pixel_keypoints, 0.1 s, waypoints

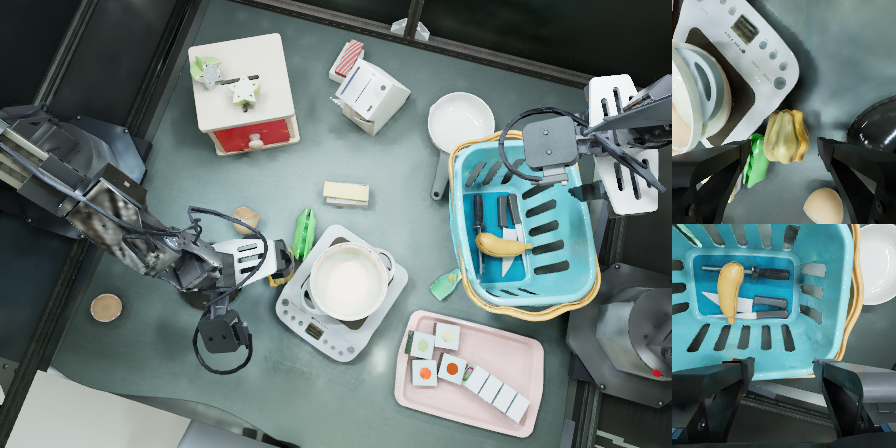R 309 -71 559, -2 15 99, -8 -99 14, 46. L -102 68 666, 41 19 89, -90 22 37, 62. Camera 719, 1 -23 -97

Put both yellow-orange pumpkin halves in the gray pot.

R802371499740459499732379500 L387548515415569514460554511
